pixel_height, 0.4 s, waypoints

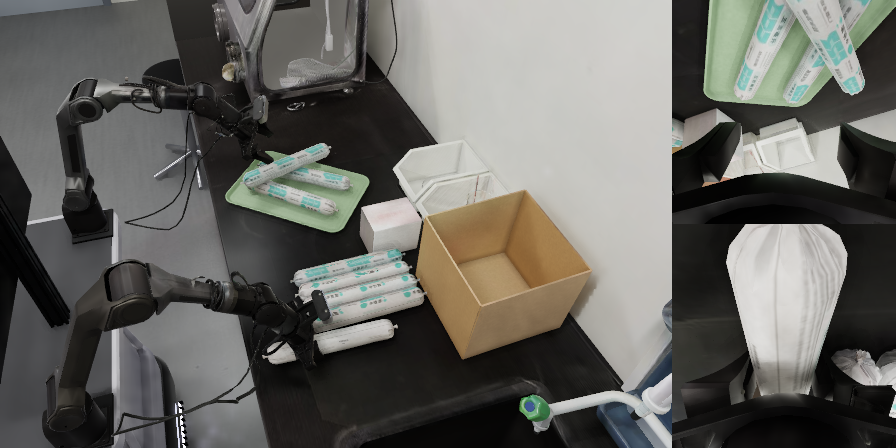R -43 1019 645, 45 88 16, -27 -3 96, 42. L -177 834 1143, 62 77 17, -3 -20 98, 75. Camera 1039, 0 70 71, 100 0 0

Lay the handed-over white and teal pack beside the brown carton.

R339340030498497493485 L268153153486467512499
